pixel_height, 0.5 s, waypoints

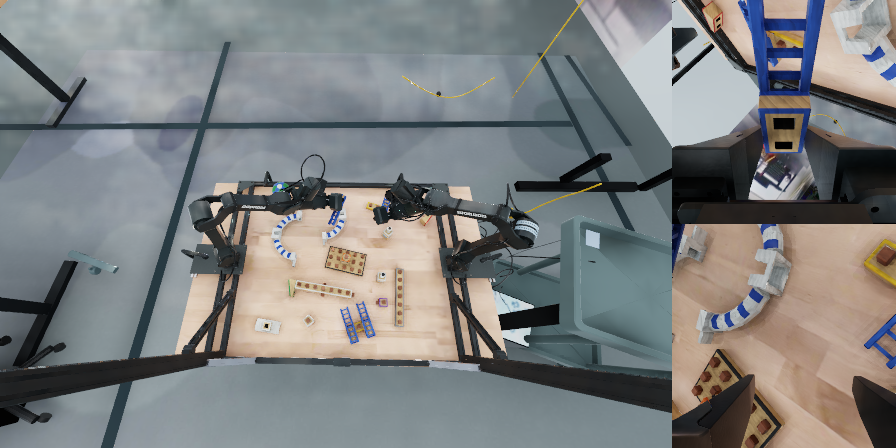R 175 903 436, -56 82 14, 80 48 37, 54. L 9 883 505, 77 52 36, -64 63 44, 31. Camera 1046, 0 91 41, 100 0 0

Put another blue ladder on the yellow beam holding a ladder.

R371212166503514542501 L344194202487499460469
